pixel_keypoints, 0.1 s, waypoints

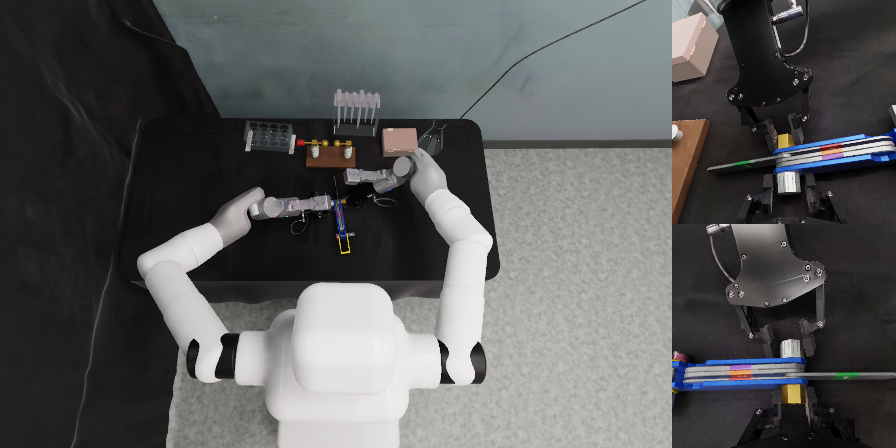R 34 -77 1321, -72 33 61, -14 -93 33, 21. L -25 -66 1314, 72 -9 69, 13 99 0, 32. Camera 1245, 1 -33 -94

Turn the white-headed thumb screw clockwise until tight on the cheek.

R538445499511470503509461497 L463463501494481494492454504
